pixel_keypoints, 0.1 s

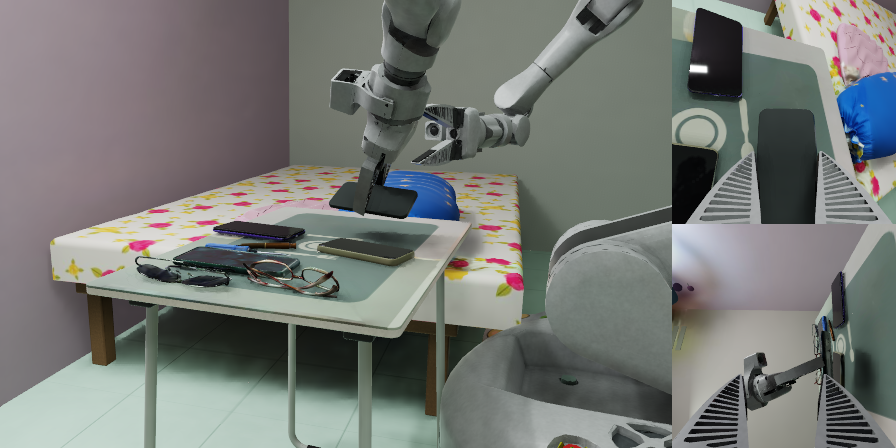R 156 -163 1116, -68 15 -72, -2 98 21, 85. L 56 -52 1002, -14 64 75, 45 -64 62, 67. Camera 235, 1 -98 -21

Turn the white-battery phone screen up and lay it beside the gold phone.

R618365500585324500583413501 L559372519551445504531477507
